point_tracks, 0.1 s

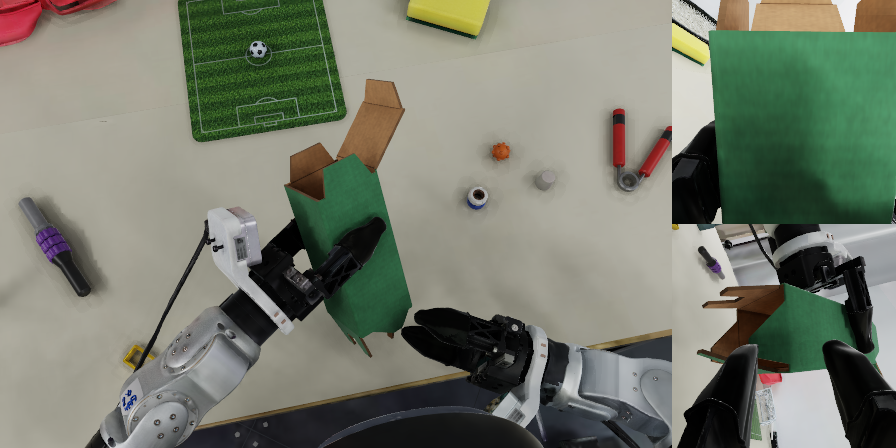R 77 94 554, -95 -31 -2, 18 -48 -86, 38. L 9 -5 535, 69 -70 20, 51 26 -82, 64. Camera 672, 0 -35 -94
0: (543.1, 366.6, 0.556)
1: (410.8, 336.2, 0.579)
2: (429.8, 315.0, 0.529)
10: (248.5, 317.3, 0.510)
11: (372.0, 231.1, 0.500)
12: (322.5, 207.3, 0.569)

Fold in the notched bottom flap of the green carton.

0: (543.0, 366.7, 0.557)
1: (410.8, 336.3, 0.579)
2: (429.5, 315.4, 0.529)
10: (248.3, 325.3, 0.505)
11: (343.4, 215.1, 0.511)
12: (320.1, 209.9, 0.549)
